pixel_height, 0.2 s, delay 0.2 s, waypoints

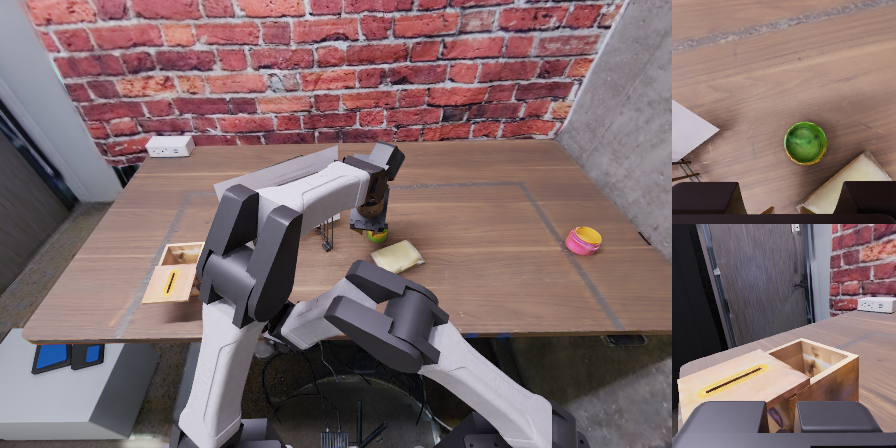R -302 588 376, -86 -1 50, 50 14 86, 0. L 66 548 502, 10 83 55, 98 1 -20, 22. Camera 630, -1 72 70, 100 1 0

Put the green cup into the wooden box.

R201289042500499501500 L369230080502499499500
